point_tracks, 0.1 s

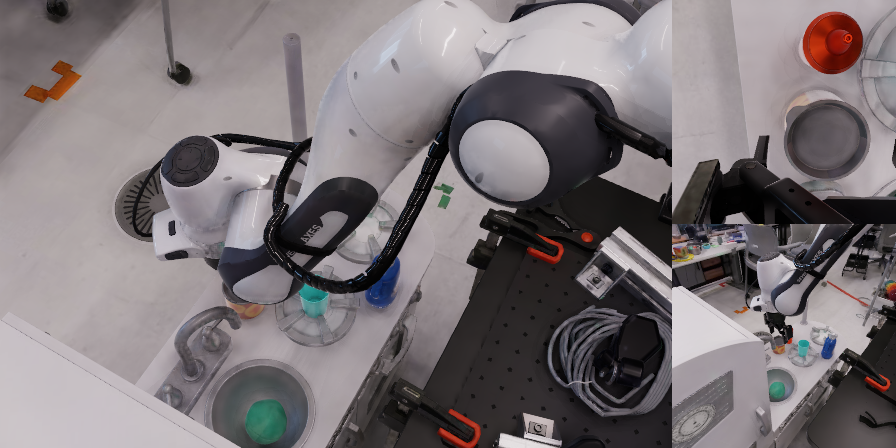R -145 86 1111, 6 46 89, 82 48 -30, 86. Camera 1059, 0 -53 -85
0: (227.6, 246.3, 1.004)
1: (216.2, 262.6, 1.127)
2: (269.7, 297.1, 1.095)

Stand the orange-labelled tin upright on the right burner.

0: (228.7, 248.2, 1.012)
1: (216.1, 265.8, 1.133)
2: (269.9, 299.6, 1.101)
